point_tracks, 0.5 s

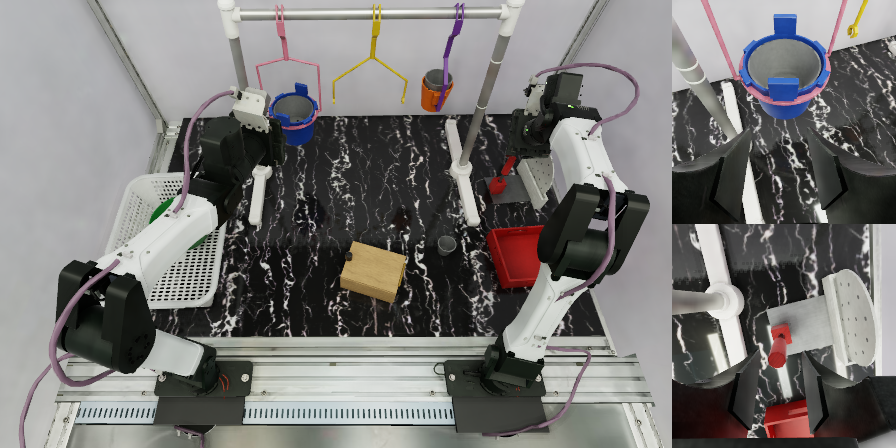R 437 -176 903, 10 -12 99, 99 11 -9, 39. L -139 -193 802, 32 -71 63, 95 27 -17, 51. Camera 850, -2 -51 -86
0: (536.8, 147.7, 0.784)
1: (502.8, 150.8, 0.905)
2: (527.9, 153.1, 0.900)
10: (245.3, 168.7, 0.726)
11: (286.7, 138.5, 0.796)
12: (256.6, 131.0, 0.808)

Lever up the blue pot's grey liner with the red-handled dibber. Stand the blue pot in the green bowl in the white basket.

0: (536.8, 156.3, 0.807)
1: (498.5, 159.6, 0.926)
2: (522.4, 158.4, 0.927)
10: (253.2, 155.8, 0.741)
11: (294.2, 127.9, 0.810)
12: (264.4, 120.1, 0.823)
